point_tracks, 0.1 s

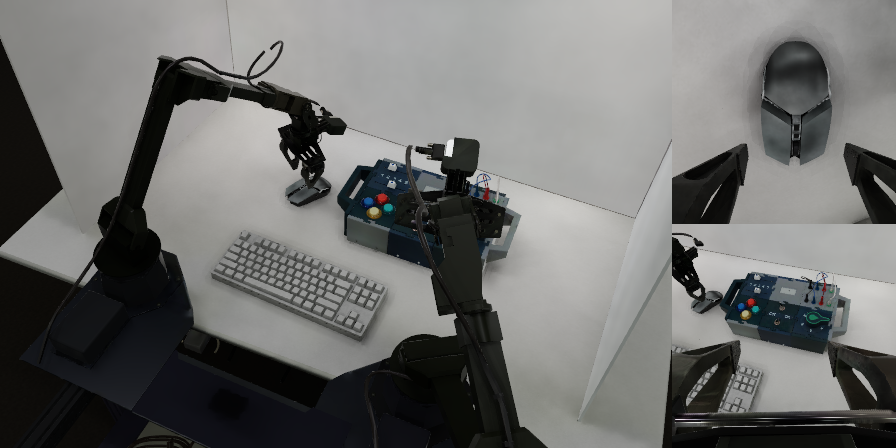R 169 -26 975, 10 -16 98, 99 15 -8, 71. L -79 -118 1489, 1 66 75, 50 65 -58, 70. Camera 1080, 0 -68 -73
0: (450.2, 218.9, 0.857)
1: (415.2, 202.9, 0.978)
2: (473.7, 211.7, 0.971)
10: (299.9, 135.7, 1.399)
11: (311.6, 186.1, 1.463)
12: (293.9, 163.3, 1.515)

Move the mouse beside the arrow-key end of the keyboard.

0: (450.2, 218.9, 0.857)
1: (415.2, 202.8, 0.978)
2: (473.7, 211.6, 0.971)
10: (304.4, 140.2, 1.414)
11: (315.7, 190.1, 1.476)
12: (297.5, 167.5, 1.529)
